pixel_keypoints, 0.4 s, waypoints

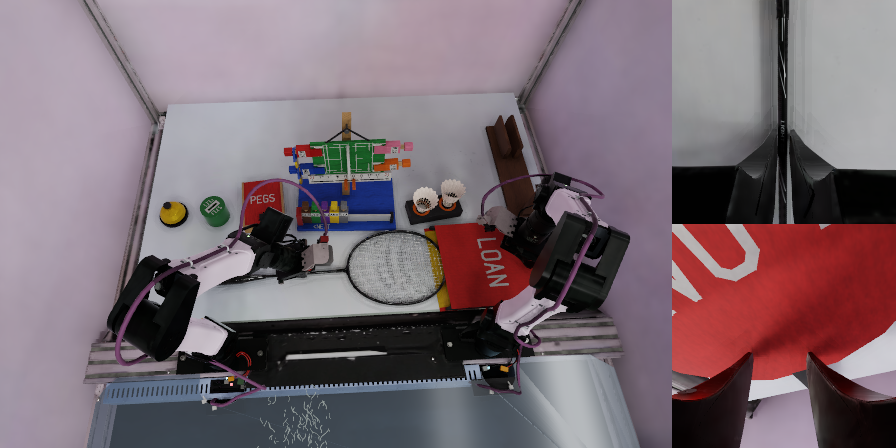R 483 82 1021, -1 48 88, 46 -78 43, 40. L -79 122 1023, 62 30 73, 8 90 -43, 7. Camera 978, -2 -47 -88

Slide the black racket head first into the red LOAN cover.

R711522514685567513689541511 L442556498476579498476569495
